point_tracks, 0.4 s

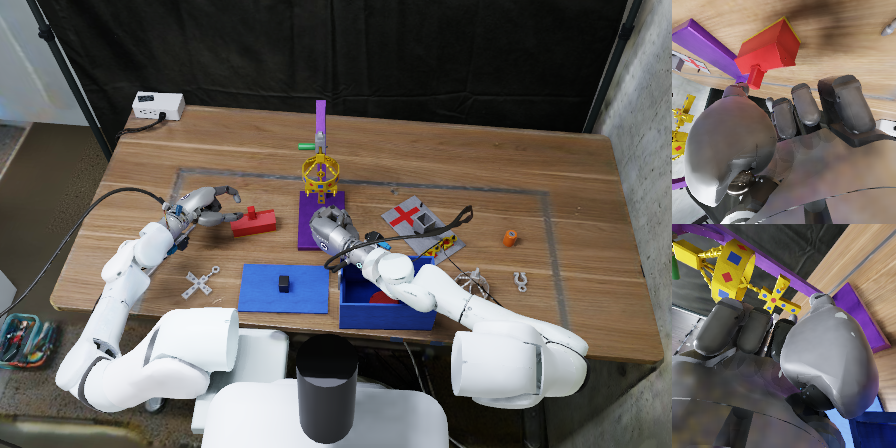R -5 -30 1449, 6 -55 83, 99 15 3, 32, tips 10 -138 239, 14 -183 242, 17 -136 140, 37 -141 133, 51 -143 120. L -247 -39 1503, 73 22 65, -24 -81 54, 34, tips -38 142 238, -36 184 239, -8 145 143, 13 145 141, 30 153 122. Camera 1292, 1 -59 -81
0: (330.3, 239.8, 1.349)
1: (323.2, 210.0, 1.448)
2: (344.4, 213.3, 1.449)
3: (0.010, -0.138, 0.239)
4: (0.014, -0.183, 0.242)
5: (0.017, -0.136, 0.140)
6: (0.037, -0.141, 0.133)
7: (0.051, -0.143, 0.120)
10: (196.3, 196.7, 1.426)
11: (236.6, 200.3, 1.518)
12: (239.8, 217.1, 1.488)
13: (-0.038, 0.142, 0.238)
14: (-0.036, 0.184, 0.239)
15: (-0.008, 0.145, 0.143)
16: (0.013, 0.145, 0.141)
17: (0.030, 0.153, 0.122)

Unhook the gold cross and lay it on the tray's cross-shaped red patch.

0: (323.7, 239.7, 1.353)
1: (314.7, 205.6, 1.443)
2: (336.8, 207.2, 1.445)
3: (0.010, -0.139, 0.239)
4: (0.014, -0.182, 0.242)
10: (196.2, 196.7, 1.426)
11: (236.6, 200.0, 1.518)
12: (239.8, 217.3, 1.488)
